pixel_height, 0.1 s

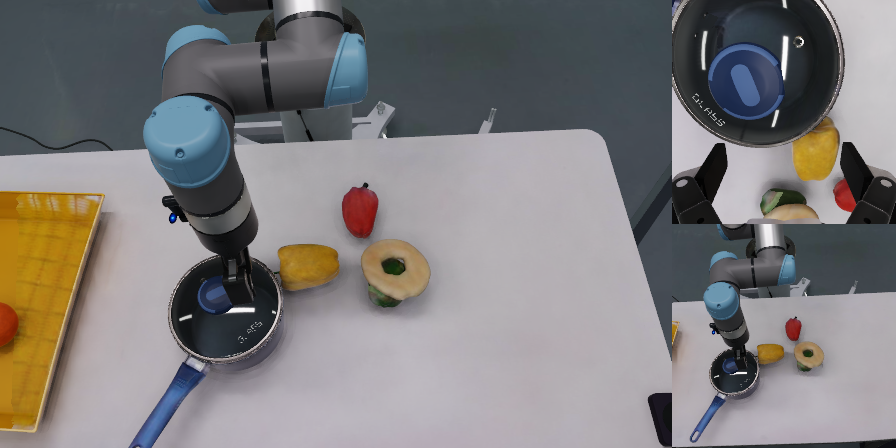R -163 719 323, 0 100 0, -13 0 99, 87. Camera 876, -5 88 47, 100 5 0

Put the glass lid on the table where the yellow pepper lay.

R205279197500500500501
